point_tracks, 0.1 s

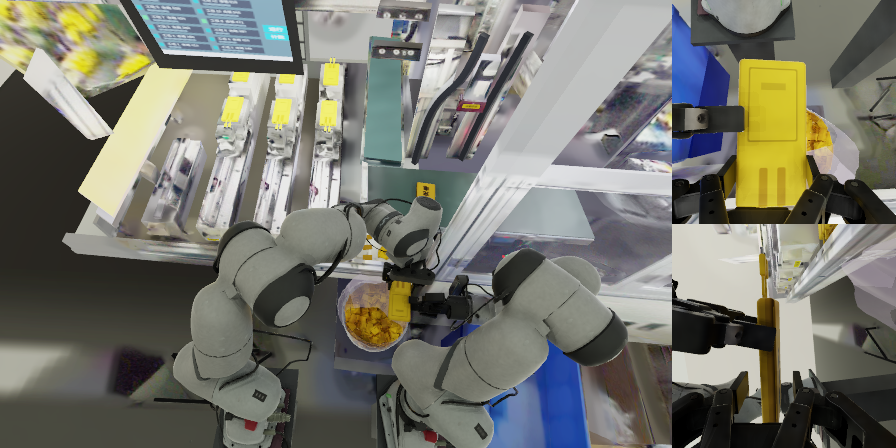R 236 250 1068, -99 -8 11, 4 60 80, 48. L 208 208 1095, -9 75 65, -99 -15 3, 70. Camera 1206, 2 -52 -85
0: (450.0, 307.3, 1.054)
1: (412.4, 298.7, 1.040)
2: (409.5, 307.7, 1.095)
10: (408.9, 263.3, 1.017)
11: (386.6, 286.3, 1.096)
12: (414.1, 290.5, 1.093)

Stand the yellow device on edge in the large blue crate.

0: (446.7, 308.0, 1.046)
1: (408.3, 299.5, 1.037)
2: (406.3, 308.5, 1.091)
10: (408.9, 263.3, 1.017)
11: (392.7, 287.2, 1.096)
12: (407.9, 289.6, 1.094)
